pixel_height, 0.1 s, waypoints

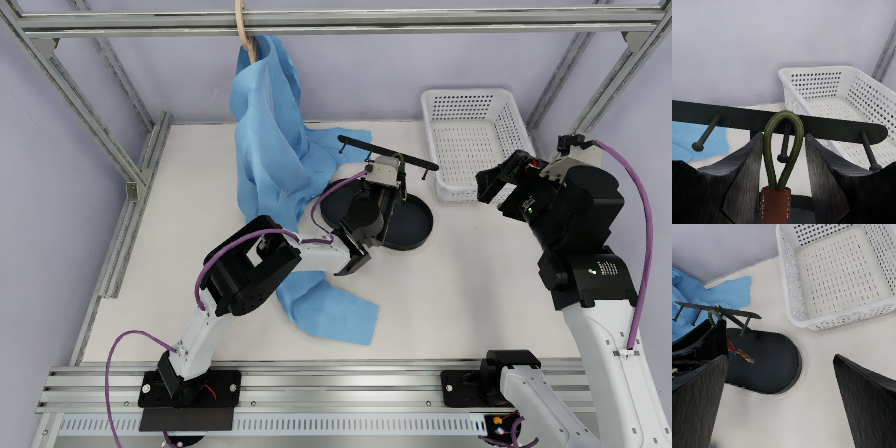R 288 548 411, -3 28 96, 93 35 -8, 84. L 119 657 542, 30 -23 93, 94 -12 -33, 33. Camera 855, -1 86 51, 100 1 0

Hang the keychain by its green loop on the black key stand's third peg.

R503182307500500500500 L395167189499502501493
